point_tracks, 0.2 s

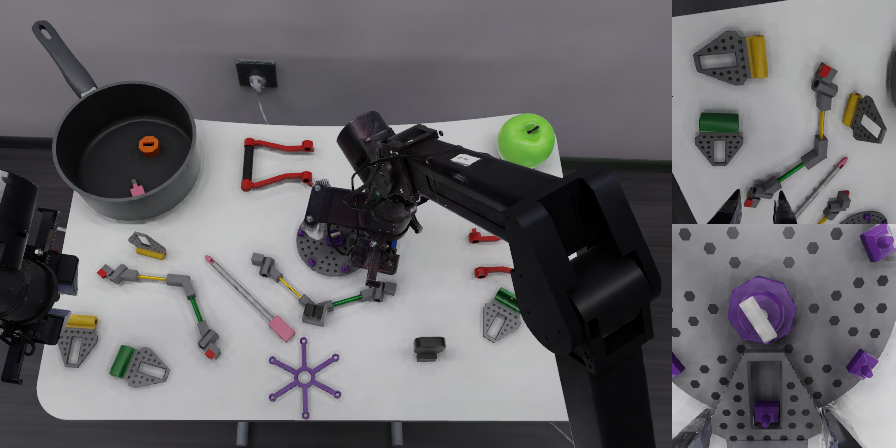R 53 28 896, -11 40 91, 21 -88 42, 52. L -296 86 713, 2 23 97, 14 -97 22, 15. Camera 841, 2 -42 -91
0: (390.5, 207.3, 0.787)
1: (369.5, 268.1, 0.881)
2: (379.0, 221.3, 0.911)
10: (10.5, 288.4, 0.596)
11: (70.2, 286.7, 0.716)
12: (62.8, 318.4, 0.709)

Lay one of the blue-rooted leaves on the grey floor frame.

0: (390.5, 207.2, 0.787)
1: (368.8, 273.0, 0.878)
2: (379.6, 216.8, 0.914)
10: (10.2, 288.3, 0.595)
11: (70.1, 286.1, 0.716)
12: (62.3, 319.0, 0.708)
